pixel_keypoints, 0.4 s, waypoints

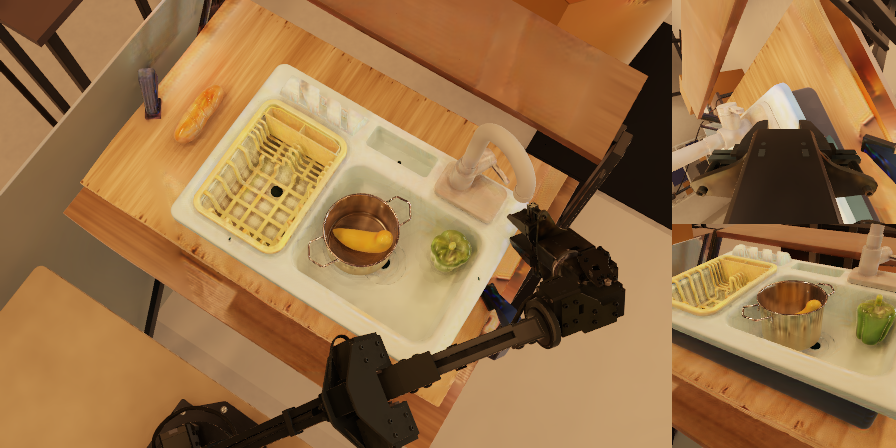R 226 7 784, -29 -43 86, 22 84 50, 29. Camera 854, 0 -30 -95

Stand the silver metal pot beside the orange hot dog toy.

R699574446645493470651542459
